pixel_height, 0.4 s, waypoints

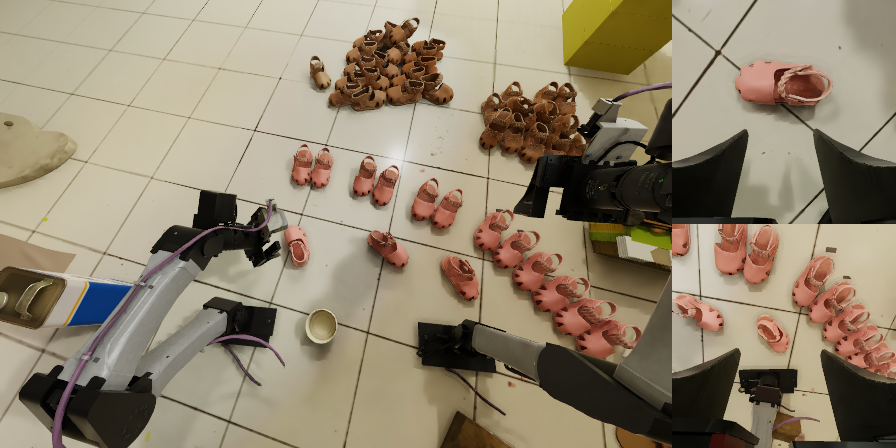R 382 413 177, 7 88 46, 99 -2 -11, 87. L -199 612 170, 58 78 25, 41 -2 -91, 69. Camera 728, -4 94 34, 100 4 0

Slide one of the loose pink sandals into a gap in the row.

L277245088501499500499
